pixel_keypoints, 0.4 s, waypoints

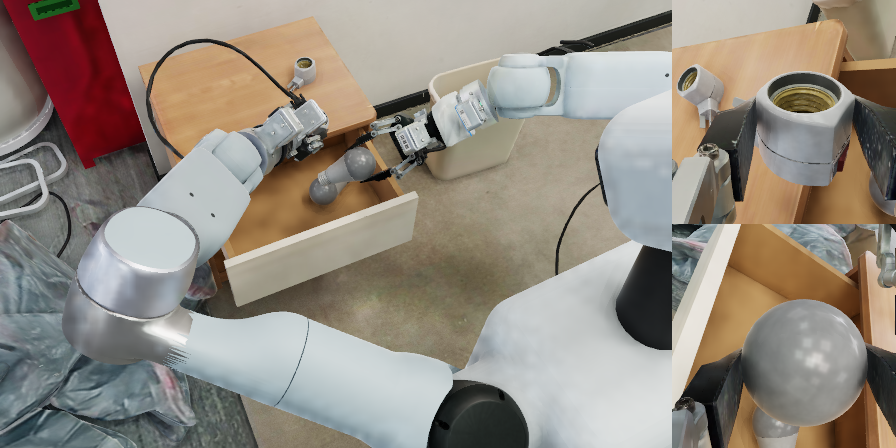R 37 -102 1128, -84 37 40, -45 -88 -13, 58. L -34 -183 1159, 40 -35 84, 59 80 5, 46. Camera 1393, 1 -57 -82

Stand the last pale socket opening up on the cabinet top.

R526363555481433543472408559 L434322553482297528474288535
